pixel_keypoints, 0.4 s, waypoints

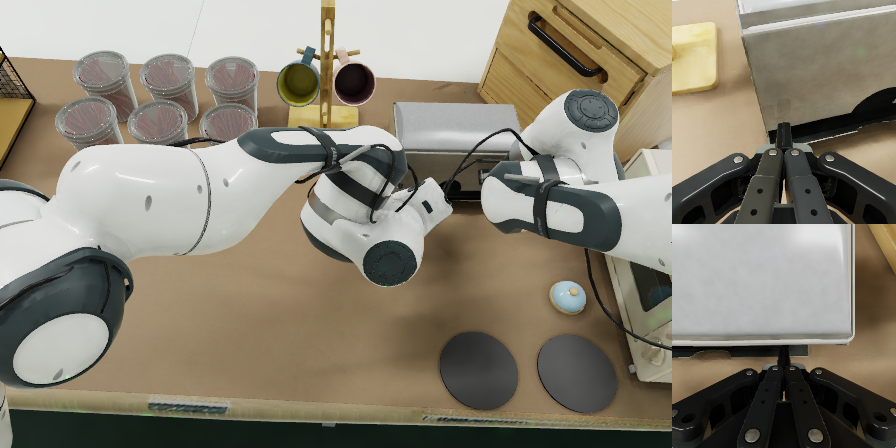R 317 -66 978, -3 23 97, 100 2 3, 0. L 122 -65 965, 15 -34 93, 97 22 -8, 0. Camera 857, 4 -53 -85

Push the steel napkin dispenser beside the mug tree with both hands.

R684408513657441511664442511 L564467518571443517564441517
